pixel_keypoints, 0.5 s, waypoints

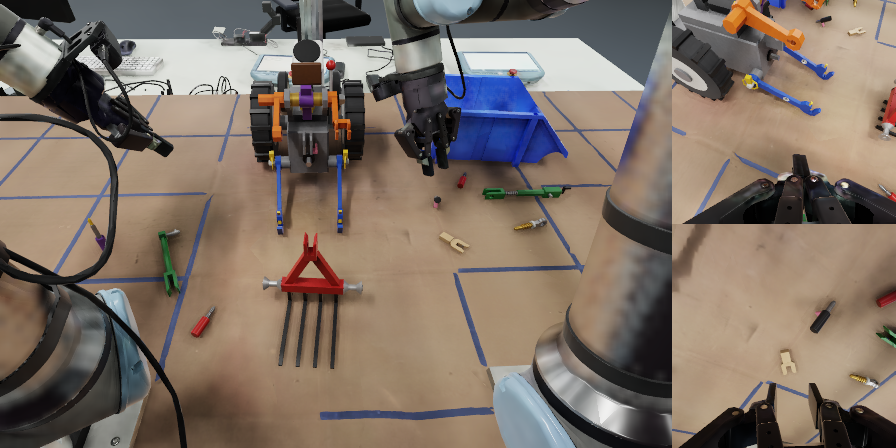R 180 -105 708, 25 86 45, 82 -43 38, 33. L -274 -121 618, 55 40 73, 43 61 -66, 0. Camera 562, 1 -71 -70

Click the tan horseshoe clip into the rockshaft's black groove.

R583388554594485541606466546 L253318501329393503328386498
